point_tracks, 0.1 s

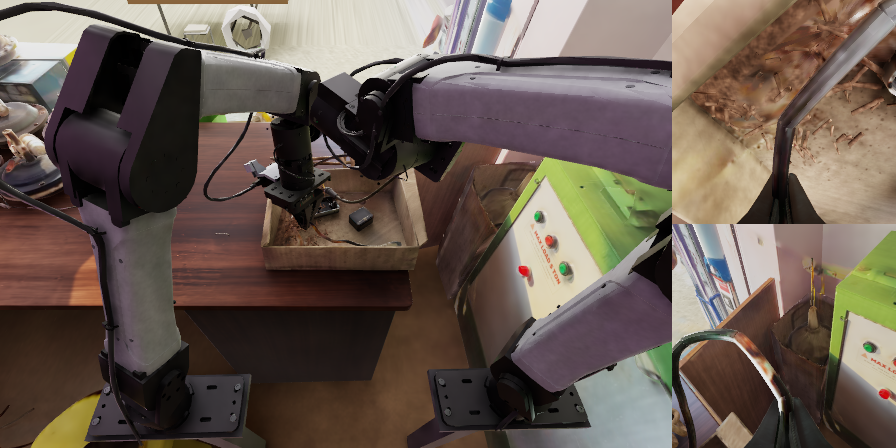R 162 -134 499, 63 -31 71, 71 60 -37, 5. L -59 -4 612, 5 77 64, 61 -53 59, 4. Camera 550, 1 -62 -78
0: (405.6, 146.0, 0.413)
1: (437.2, 131.0, 0.503)
2: (450.7, 139.2, 0.494)
10: (295.6, 164.6, 0.536)
11: (308.3, 218.5, 0.620)
12: (299.6, 225.4, 0.605)

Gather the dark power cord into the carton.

0: (388.7, 168.7, 0.442)
1: (420.0, 150.9, 0.533)
2: (430.3, 157.3, 0.526)
10: (296.6, 164.8, 0.552)
11: (311.5, 221.0, 0.626)
12: (304.2, 226.4, 0.614)
